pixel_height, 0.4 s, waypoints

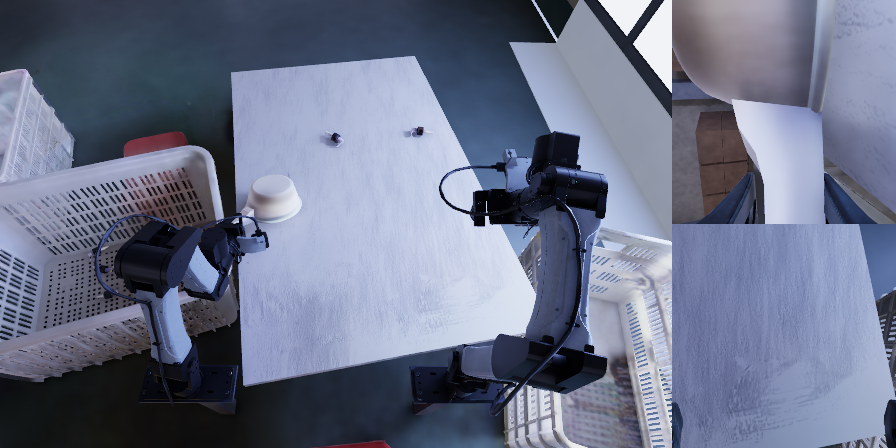R 344 612 435, 0 89 46, 100 -1 1, 98. L -257 869 579, 10 28 95, 5 96 -28, 32. Camera 1344, 2 83 55, 100 -2 0

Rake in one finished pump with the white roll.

R498213732 L239234480495507498468
